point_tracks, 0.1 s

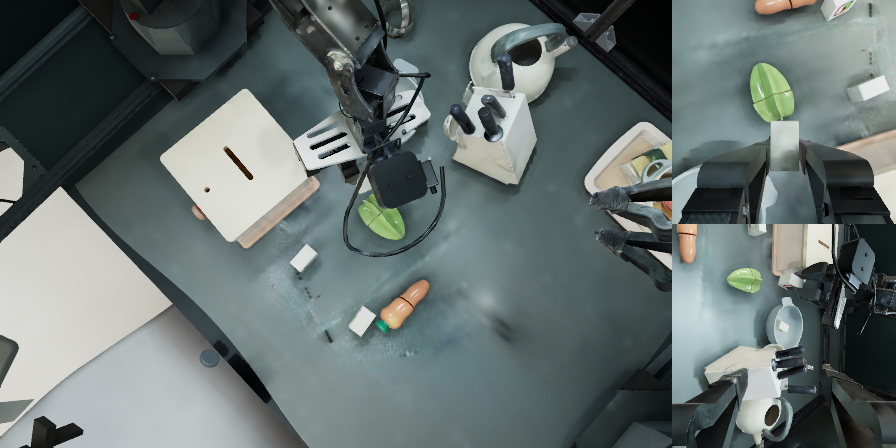R 256 -4 451, -64 -34 69, -46 -56 -69, 55. L 35 -65 615, 8 45 89, -90 41 -12, 21. Camera 713, 0 -13 -99
0: (764.6, 270.6, 0.368)
1: (607.6, 240.4, 0.477)
2: (602.7, 196.0, 0.425)
10: (359.2, 113.7, 0.508)
11: (349.0, 180.5, 0.613)
12: (377.0, 168.1, 0.618)

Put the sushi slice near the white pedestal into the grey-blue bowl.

0: (749.7, 275.1, 0.376)
1: (598.2, 249.7, 0.486)
2: (590.0, 206.0, 0.435)
10: (362.8, 86.4, 0.513)
11: (356.1, 153.4, 0.619)
12: (369.7, 147.5, 0.622)
